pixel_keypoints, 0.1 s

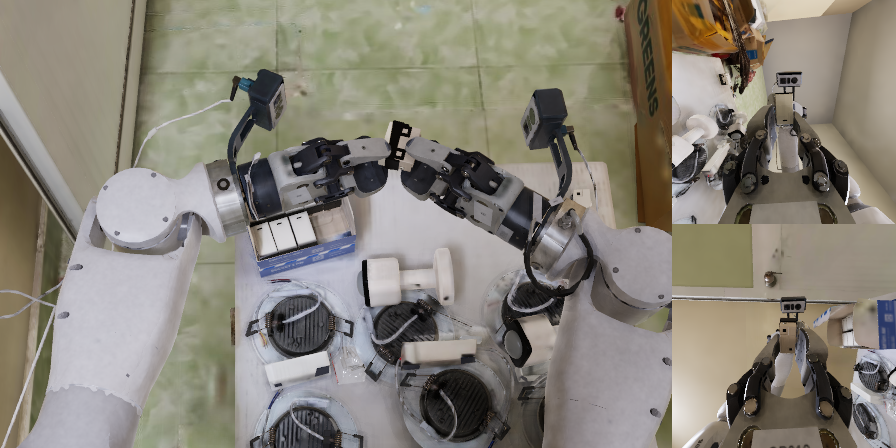R 78 -71 967, -83 -52 19, -1 35 94, 22. L 45 -71 967, 95 -29 11, 1 -35 -94, 22. Camera 1104, 0 -39 -92

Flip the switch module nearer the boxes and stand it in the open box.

R680486500580374489574413510 L431445500544388511544401489
